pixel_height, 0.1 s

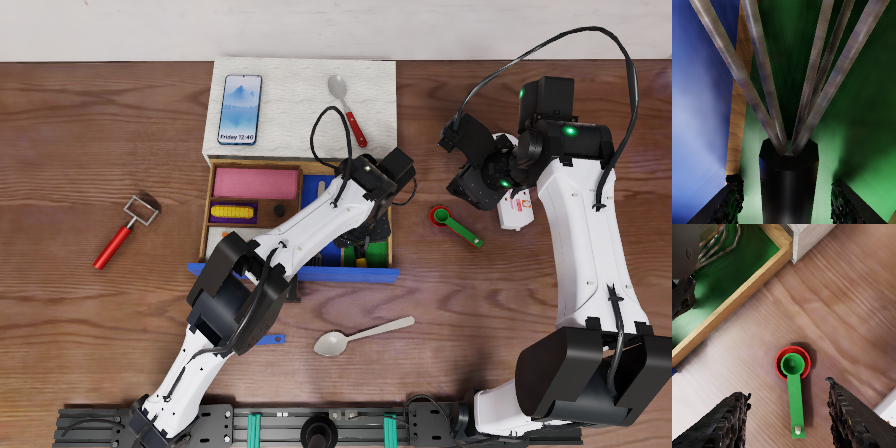R 208 674 307, -32 91 27, 66 1 75, 38. L 46 841 261, 0 100 -1, 99 0 16, 41. Camera 866, 1 95 32, 100 -1 0

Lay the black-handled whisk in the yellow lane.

R461180191500500500501 L358237026501500500496
